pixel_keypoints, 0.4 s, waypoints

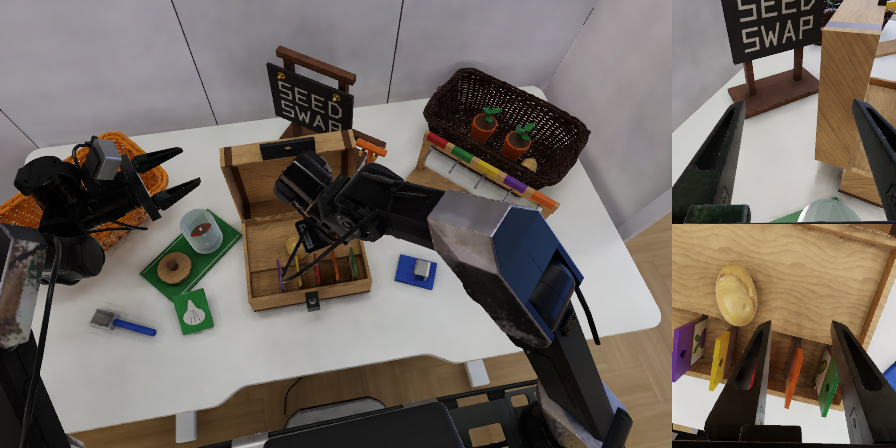R -16 11 711, -18 11 98, 91 -35 20, 40. L -250 -91 687, 83 -46 31, 55 74 -39, 70. Camera 757, 0 -46 -89

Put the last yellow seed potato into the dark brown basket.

R474518499449538498478516499 L275466500360448499336388501
